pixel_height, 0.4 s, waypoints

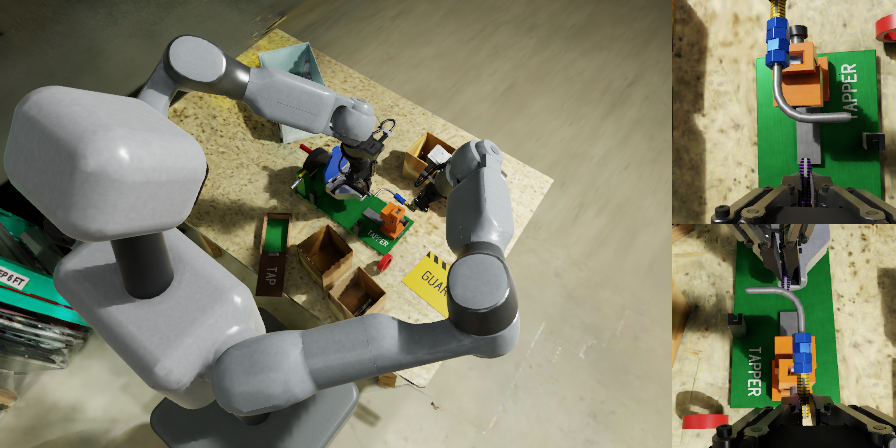R 200 971 646, -27 92 28, 64 -5 77, 10. L 89 1013 725, 20 98 3, -65 15 -74, 10. Camera 1143, 0 85 52, 100 0 0

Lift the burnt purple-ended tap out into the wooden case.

R400201163500500500490 L349205152504510498490
